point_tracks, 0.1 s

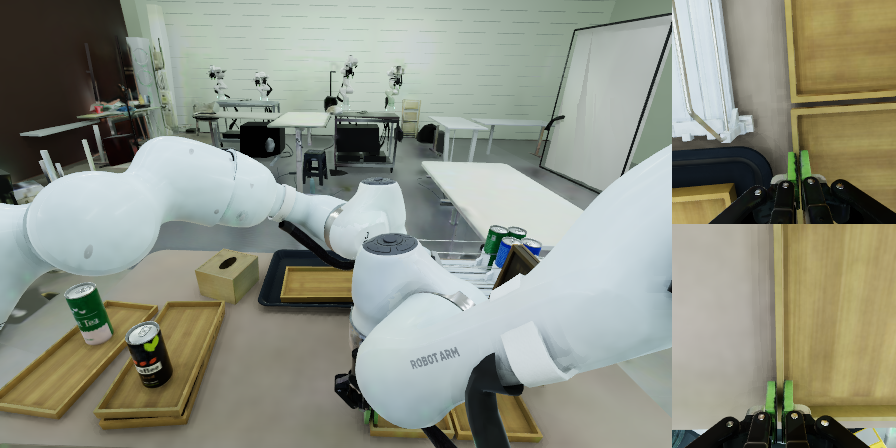R 61 331 540, -2 90 44, 100 3 -1, 6. L 152 221 760, 19 88 43, -3 44 -90, 6. Camera 558, 2 -90 -44
0: (376.4, 366.0, 0.486)
1: (363.7, 413.3, 0.540)
2: (378.6, 413.8, 0.539)
10: (392.3, 274.2, 0.709)
11: (398.5, 317.6, 0.749)
12: (396.9, 310.3, 0.772)

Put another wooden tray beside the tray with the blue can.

0: (377.5, 366.5, 0.487)
1: (366.3, 413.7, 0.540)
2: (377.8, 414.1, 0.540)
10: (393.1, 274.8, 0.710)
11: (398.7, 317.2, 0.753)
12: (397.4, 311.5, 0.771)
